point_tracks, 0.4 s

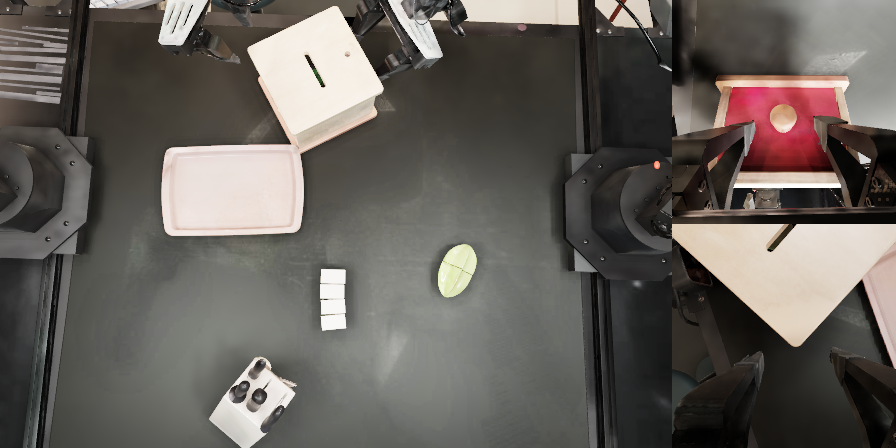R -136 -260 680, 45 26 85, -30 95 -12, 51. L 40 -253 741, -55 39 74, 47 87 -12, 52. Camera 766, 1 -14 -99
0: (176.9, -18.7, 0.577)
1: (247.5, 17.2, 0.684)
2: (231.0, 62.5, 0.675)
10: (413.6, 2.1, 0.652)
11: (372.9, 79.0, 0.736)
12: (350.6, 40.0, 0.745)

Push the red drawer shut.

0: (178.2, -17.2, 0.580)
1: (248.0, 18.6, 0.687)
2: (231.3, 64.4, 0.678)
10: (420.0, -4.0, 0.647)
11: (378.3, 74.2, 0.732)
12: (355.6, 34.5, 0.740)
